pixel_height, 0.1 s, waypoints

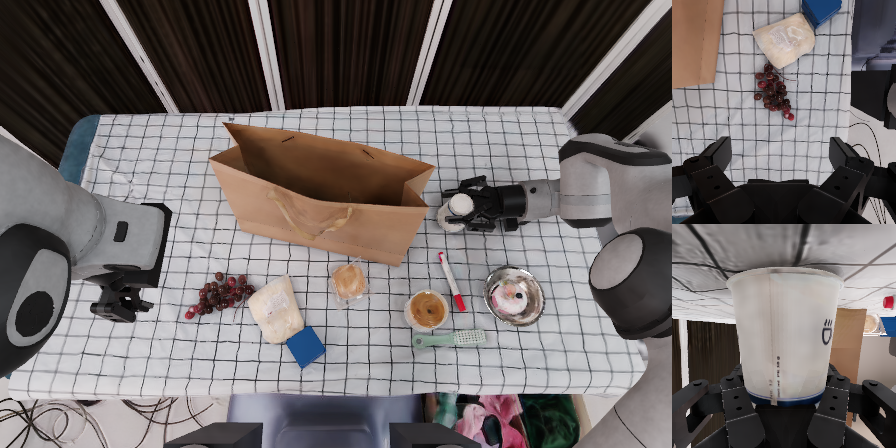R 270 771 360, -98 19 -1, 1 0 -100, 54. L -268 520 133, 0 100 2, -2 2 -100, 85. Camera 842, 0 93 38, 100 0 0

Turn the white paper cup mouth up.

R450207071500499501501
